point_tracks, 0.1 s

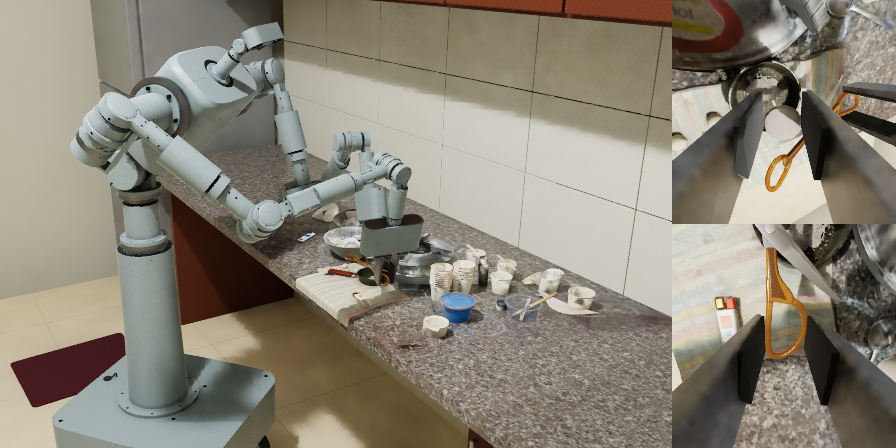R 125 138 1904, -10 83 55, 93 -12 34, 31. L 108 79 1994, 10 100 1, 28 -2 -96, 29. Camera 845, 0 -94 -34
0: (390.7, 239.5, 1.839)
1: (375.5, 278.9, 1.896)
2: (393.3, 276.1, 1.913)
10: (371.6, 208.9, 1.993)
11: (378.9, 253.2, 1.971)
12: (372.9, 252.8, 2.018)

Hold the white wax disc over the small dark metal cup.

0: (392.0, 239.6, 1.838)
1: (378.5, 278.8, 1.896)
2: (392.6, 276.4, 1.910)
10: (370.4, 209.1, 1.990)
11: (377.1, 253.4, 1.971)
12: (372.1, 253.0, 2.012)
